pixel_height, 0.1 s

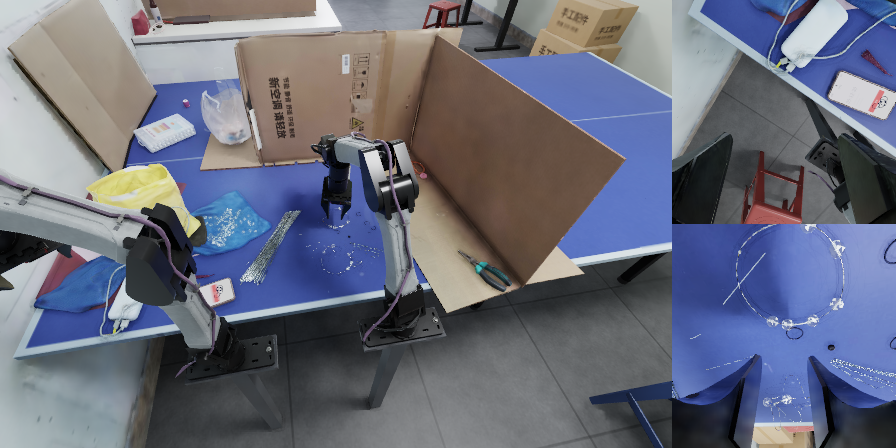R -3 729 695, -6 99 12, 100 7 -6, 38. L -526 463 315, -38 84 39, 71 -1 71, 87. Camera 793, 0 75 67, 100 0 0

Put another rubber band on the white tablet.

R335215063498500499499 L036266330500500500500
